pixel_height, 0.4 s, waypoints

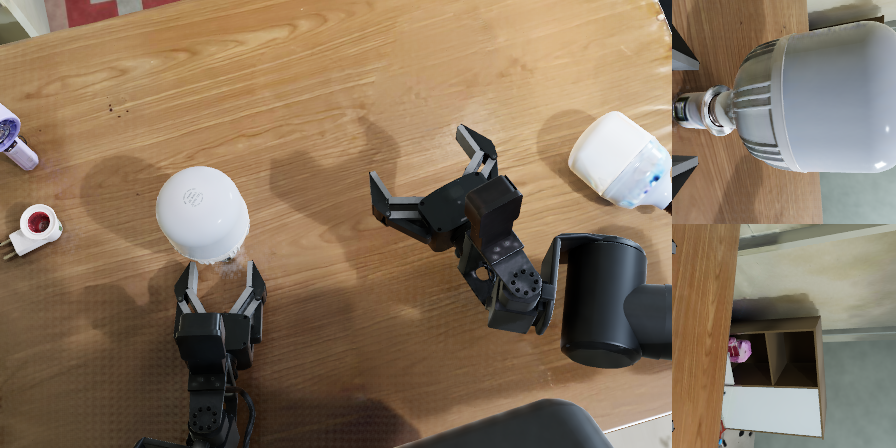R 82 887 311, -49 19 85, 87 5 49, 106. L -139 1010 190, -2 38 93, 100 0 2, 64. Camera 1044, 0 97 24, 100 0 0

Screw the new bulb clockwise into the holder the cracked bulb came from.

R409144158500500500501 L222280038500500500501
